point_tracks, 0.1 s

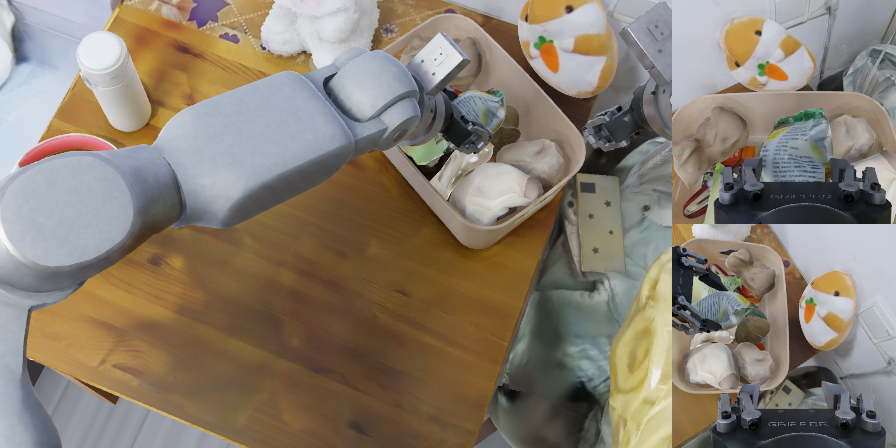R 309 -125 969, -2 -8 100, 80 -59 -3, 64. L 175 -139 1113, 49 -6 87, 59 76 -28, 65. Camera 1156, 0 -35 -94
0: (653.6, 105.8, 0.849)
1: (581.9, 134.3, 0.970)
2: (642.9, 89.4, 0.967)
10: (435.9, 111.6, 1.009)
11: (493.7, 140.4, 1.101)
12: (451.7, 92.4, 1.125)

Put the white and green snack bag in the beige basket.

0: (653.6, 105.9, 0.849)
1: (581.7, 134.5, 0.970)
2: (643.0, 89.4, 0.967)
10: (430.6, 108.0, 1.010)
11: (477.6, 124.6, 1.109)
12: (455.4, 99.5, 1.121)
